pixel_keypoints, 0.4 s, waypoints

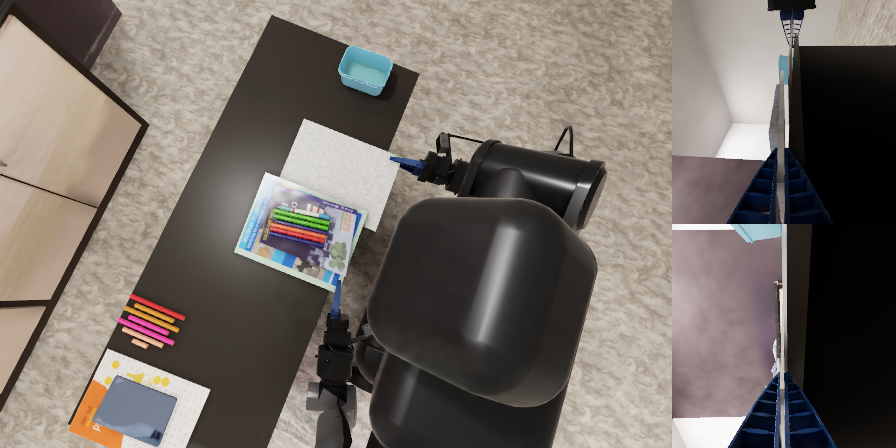R 158 -173 1025, -95 -30 7, 1 19 98, 3. L 6 157 966, 9 -99 10, 3 10 99, 6. Camera 984, 0 -18 -98

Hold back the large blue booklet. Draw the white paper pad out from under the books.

R605381481561363494561367486 L498662496502590497502591505
